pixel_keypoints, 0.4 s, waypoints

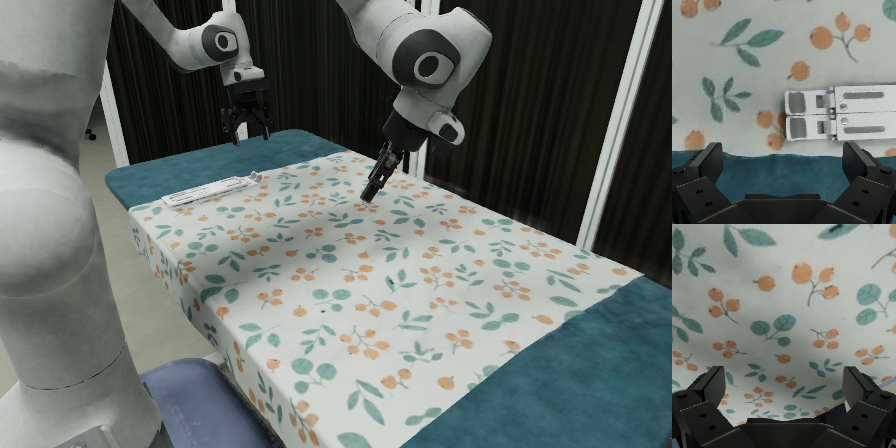R 64 -69 889, -45 73 51, -22 46 -86, 85. L -234 -232 1323, 16 95 28, -79 29 -54, 85. Camera 528, 0 -88 -47

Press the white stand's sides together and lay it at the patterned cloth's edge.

R567367500538429503529464497 L405303490397375487432363491
